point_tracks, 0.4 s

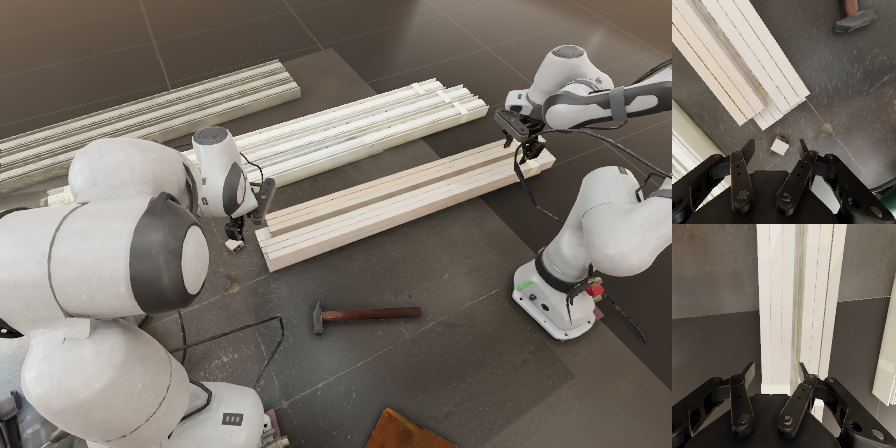R 569 -223 1168, 4 54 84, -39 -77 51, 73. L -249 10 1020, 0 54 84, -22 82 -52, 73. Camera 979, 0 -56 -83
0: (529.6, 125.3, 1.067)
1: (523.7, 164.1, 1.144)
2: (505.2, 144.7, 1.191)
10: (236.8, 202.2, 0.919)
11: (240.5, 241.6, 0.996)
12: (252.3, 214.0, 1.045)

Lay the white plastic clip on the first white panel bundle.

0: (518.3, 131.2, 1.054)
1: (512.5, 170.6, 1.129)
2: (494.0, 150.7, 1.178)
10: (226.8, 202.4, 0.945)
11: (226.7, 240.1, 1.022)
12: (247.1, 216.7, 1.067)
